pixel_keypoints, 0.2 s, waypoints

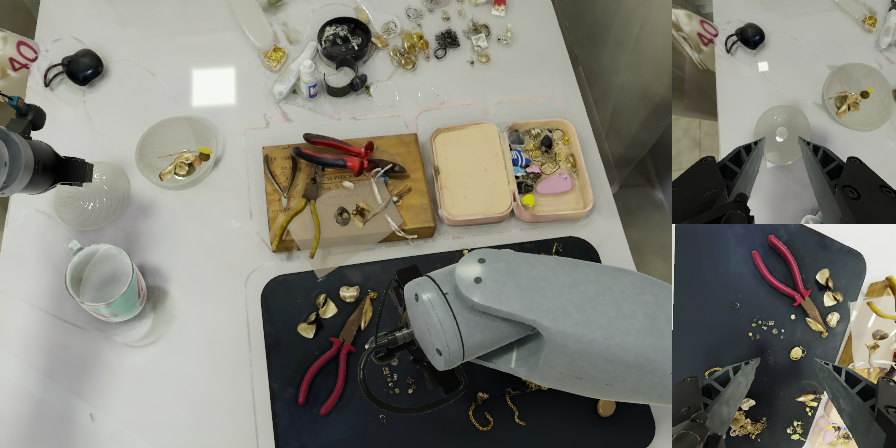R 94 135 769, -8 25 96, -36 -91 21, 61. L -368 -64 884, 4 1 100, 99 10 -5, 39. Camera 830, 0 -43 -90

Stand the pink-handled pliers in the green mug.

R569667498573730497536636498 L187420500256435500212429500
